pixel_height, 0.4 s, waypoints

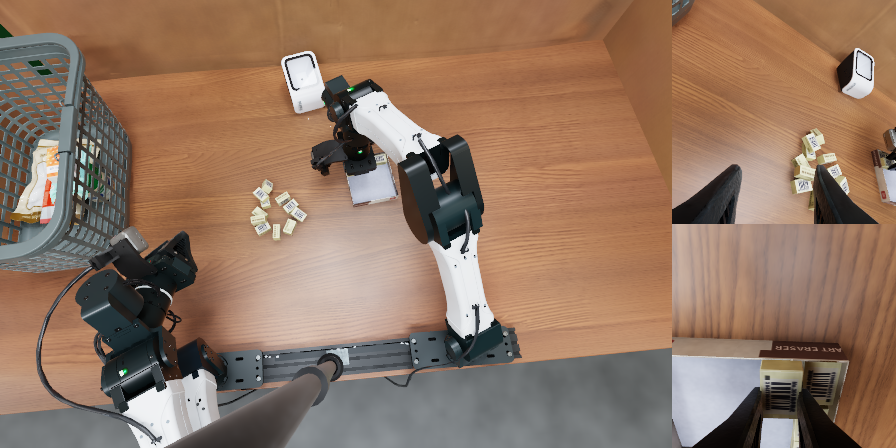R 37 791 402, 3 100 0, -21 0 98, 19. L -295 642 179, 0 46 89, 83 -50 26, 40. Camera 824, -1 95 32, 100 1 0

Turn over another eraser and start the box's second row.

R356164047502500501515 L177243185499505513501
